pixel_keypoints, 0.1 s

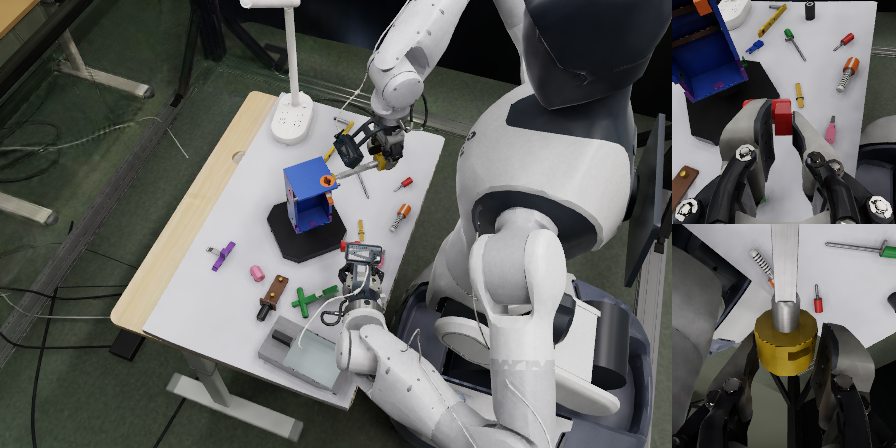R 110 -142 1296, -1 54 84, -40 -77 49, 40. L 51 63 1241, -1 -71 71, 99 8 9, 12. Camera 1244, 0 -54 -84

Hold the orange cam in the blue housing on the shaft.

R554349500551409508547400492 L523617512523541499515541499
